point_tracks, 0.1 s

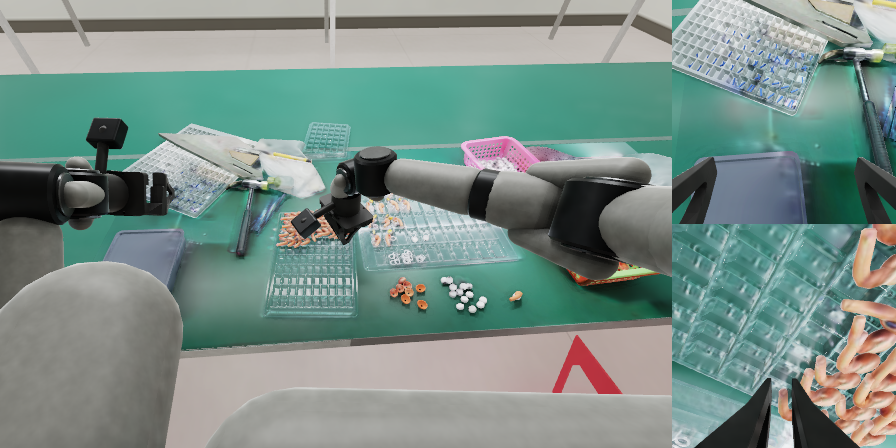R 17 30 710, -1 69 72, -52 -62 59, 13. L -337 -55 584, 0 -9 100, 100 3 0, 89. Base. Camera 556, 1 -68 -73
0: (346.2, 195.5, 0.623)
1: (348.3, 242.8, 0.700)
2: (340.1, 232.9, 0.719)
10: (95.4, 193.1, 0.465)
11: (175.5, 193.9, 0.584)
12: (113.4, 192.2, 0.584)
base: (0.000, 0.000, 0.000)

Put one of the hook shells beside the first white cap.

0: (346.9, 195.2, 0.624)
1: (347.5, 240.8, 0.704)
2: (341.9, 234.1, 0.717)
10: (95.3, 193.1, 0.465)
11: (175.4, 193.9, 0.584)
12: (113.5, 192.2, 0.584)
